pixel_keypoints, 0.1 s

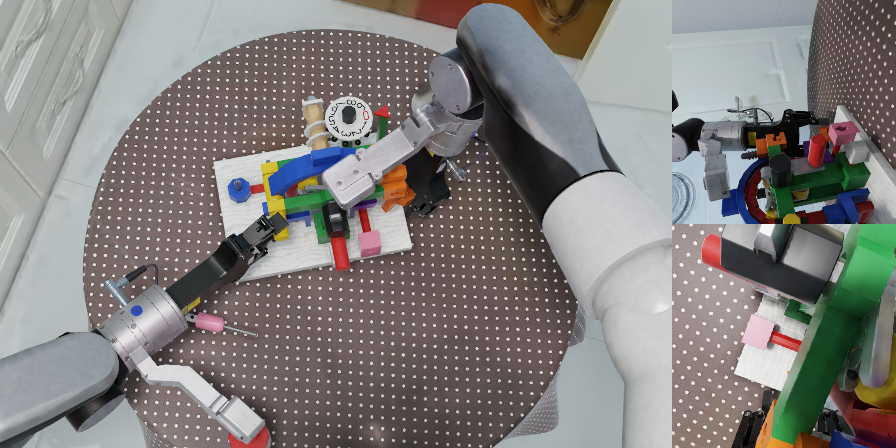R 82 -37 1111, -23 43 87, -55 -80 25, 37. L -67 6 1004, 74 -58 34, -16 34 93, 16. Camera 1075, 0 -32 -95

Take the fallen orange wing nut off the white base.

R602376499582478500557426499 L349608500437513493439504507
